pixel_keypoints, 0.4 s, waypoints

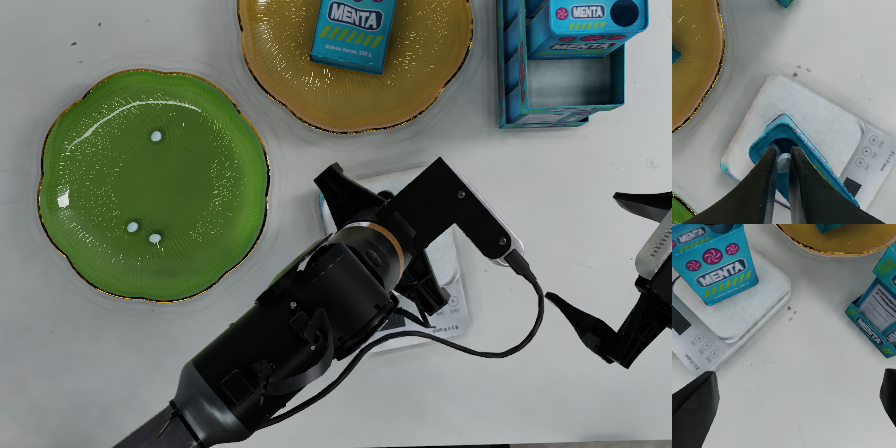R 227 25 642, -51 -35 79, 56 -83 1, 99. L 58 -4 658, 27 -21 94, 65 76 -1, 7. Camera 805, -2 0 -100

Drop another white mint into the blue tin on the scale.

R871631500717629500795456500 L534543492573506492557477492
